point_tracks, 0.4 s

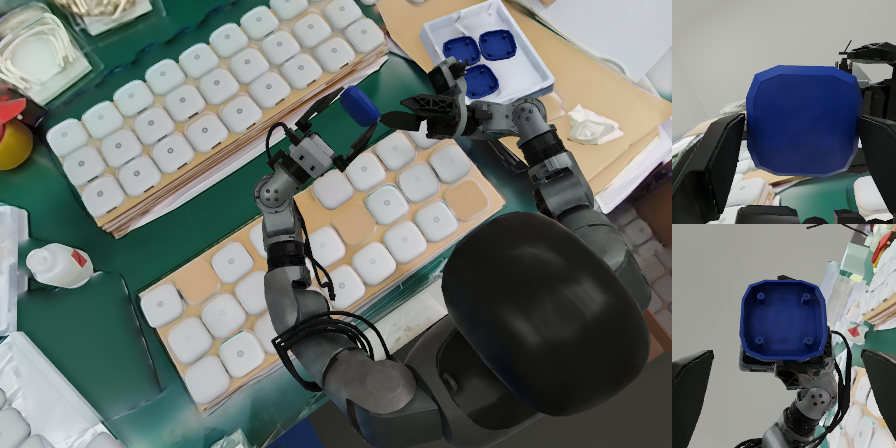R 89 -169 651, -96 -3 -29, -29 2 96, 81. L 29 -165 631, 72 -69 -12, 69 69 20, 64. Camera 758, -1 -25 -97
0: (464.2, 120.5, 0.686)
1: (410.3, 102.5, 0.603)
2: (382.1, 120.9, 0.699)
10: (297.6, 168.5, 0.645)
11: (375.0, 132.4, 0.640)
12: (335.6, 89.5, 0.623)

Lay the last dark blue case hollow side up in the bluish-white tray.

0: (440.0, 116.3, 0.671)
1: (381.1, 97.1, 0.588)
2: (356.5, 117.0, 0.686)
10: (297.5, 168.4, 0.645)
11: (371.5, 128.6, 0.638)
12: (339.2, 93.3, 0.624)
